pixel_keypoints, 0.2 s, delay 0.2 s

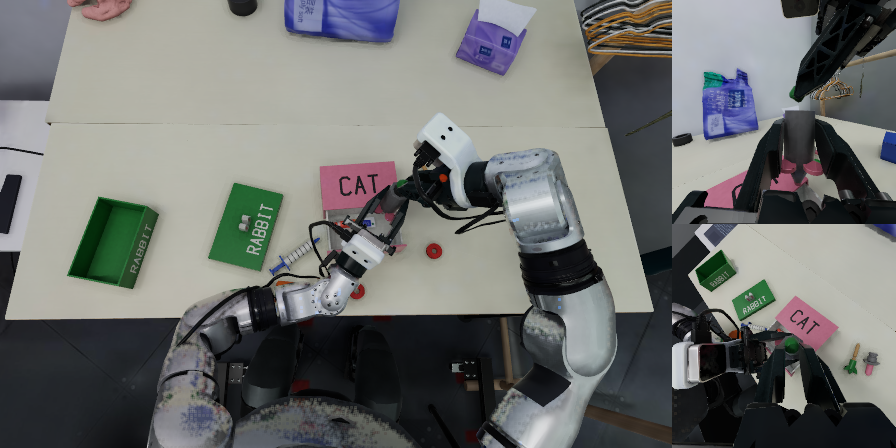R 103 -55 526, -60 -3 80, 62 -65 44, 14. L 90 -40 561, 55 -83 -4, 83 55 -3, 30. Camera 691, 3 -27 -96

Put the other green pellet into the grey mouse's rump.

R644443525567455525573443513 L515557500564466500553456499
